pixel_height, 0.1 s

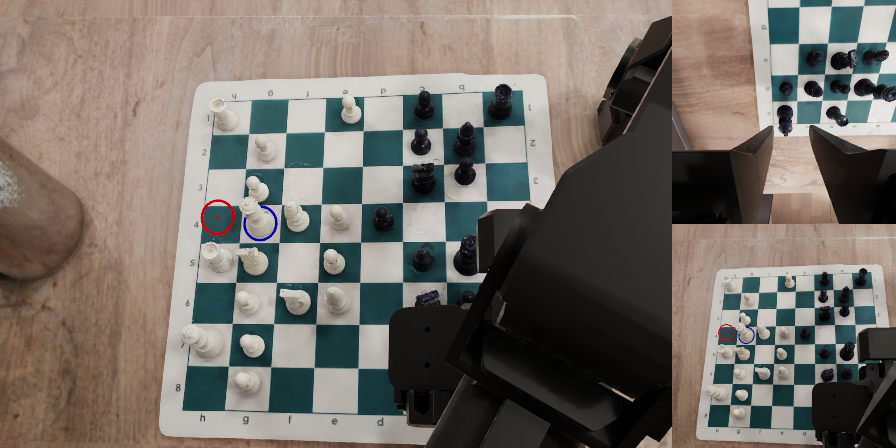R 68 484 56, 1 100 -1, 5 1 100, 33. Camera 575, -12 93 34, 99 13 0

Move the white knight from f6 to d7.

R451348092500502501500
